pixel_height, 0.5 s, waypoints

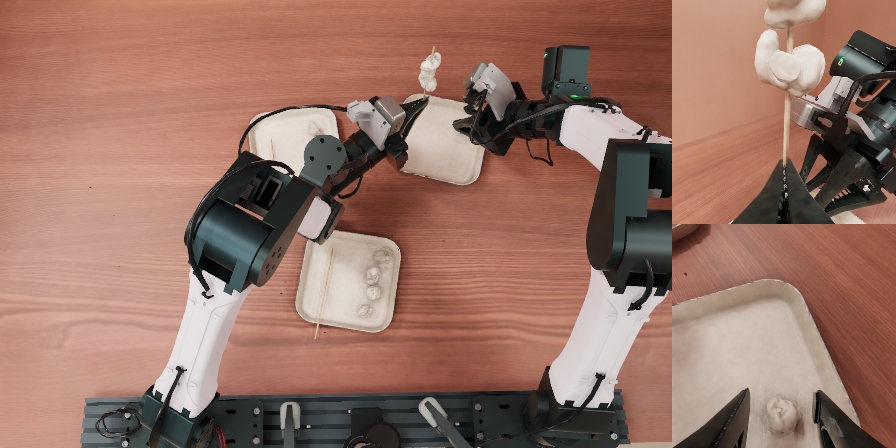R 199 854 462, -63 67 38, 55 4 84, 37. L 113 766 437, 79 -15 59, 60 -1 -80, 1. Camera 894, -2 95 31, 100 2 0

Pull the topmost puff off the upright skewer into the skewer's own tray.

R458082226537502551507 L421105128500500500499
